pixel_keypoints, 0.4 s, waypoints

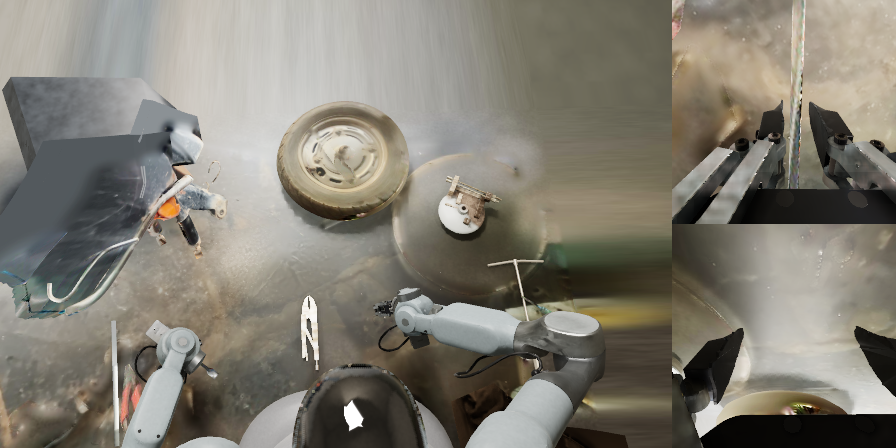R 171 222 1518, -6 3 100, -95 30 -6, 85. L -415 363 1468, -19 27 94, 59 -73 33, 20. Camera 1612, 0 -37 -93

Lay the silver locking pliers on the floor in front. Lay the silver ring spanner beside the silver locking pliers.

R623615501631594499597624503 L400665517405664514400670520
